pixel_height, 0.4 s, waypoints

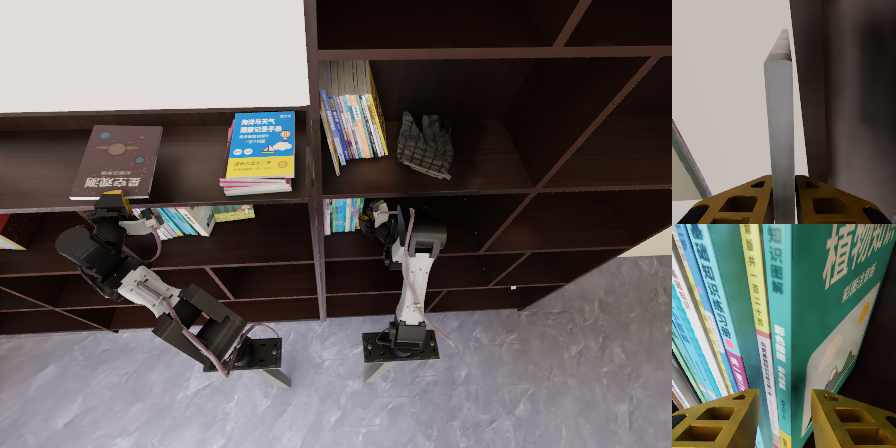R 107 927 601, -57 22 79, 81 2 58, 25. L -505 607 442, -12 -3 99, -13 99 1, 8. Camera 1056, 1 86 52, 100 -1 0

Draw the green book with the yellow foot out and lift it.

R366214131501502499499 L130203412497508485492
